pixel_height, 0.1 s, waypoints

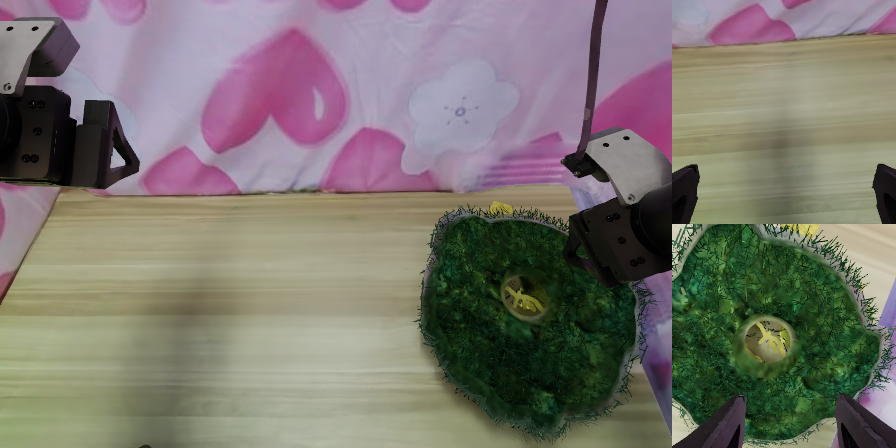R 254 350 191, -1 95 30, 95 -8 30, 46. L -247 254 238, 5 88 46, 100 -1 -8, 90. Camera 578, -3 84 54, 100 4 0

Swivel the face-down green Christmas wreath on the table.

R572261198499492497501
